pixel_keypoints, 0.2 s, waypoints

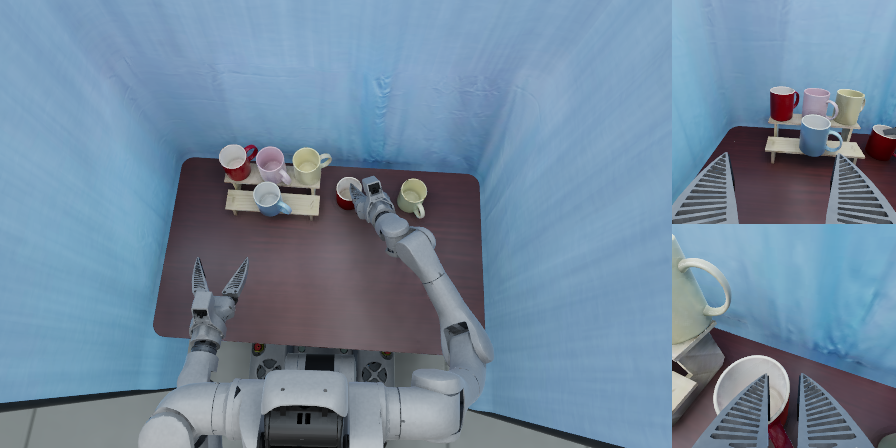R 73 -121 1431, -24 -46 86, 95 -30 10, 34. L -303 102 1214, 1 -76 64, 100 0 -2, 119. Camera 1412, 1 -31 -95

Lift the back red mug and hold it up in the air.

R534464502514446501533437502
